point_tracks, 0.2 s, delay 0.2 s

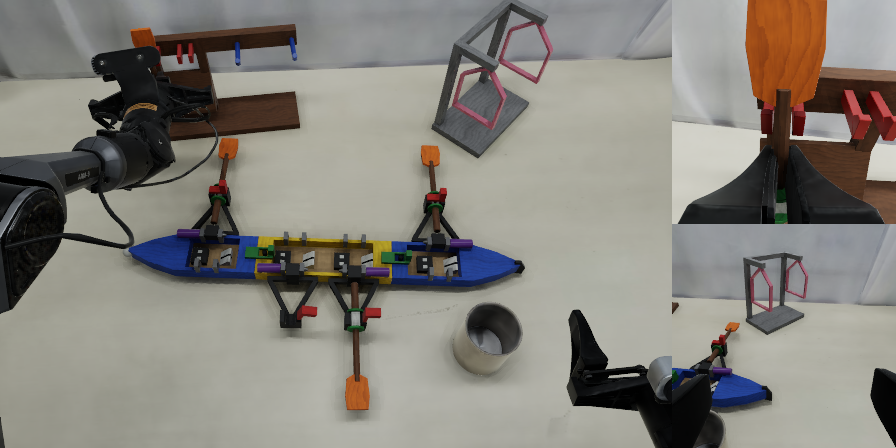R 294 96 542, -3 -71 70, 100 -8 -3, 100. L -266 -211 812, -17 -60 78, 98 -14 10, 7. Camera 713, 2 -52 -85
0: (692.3, 441.2, 0.457)
1: (571.7, 325.5, 0.544)
2: (694.3, 316.9, 0.540)
10: (148.5, 117.7, 0.718)
11: (166.1, 80.5, 0.813)
12: (147.3, 82.7, 0.810)

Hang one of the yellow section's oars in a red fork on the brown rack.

0: (692.4, 441.1, 0.457)
1: (571.7, 325.4, 0.544)
2: (694.5, 316.8, 0.540)
10: (148.0, 109.9, 0.726)
11: (163.5, 74.9, 0.821)
12: (149.9, 76.3, 0.819)
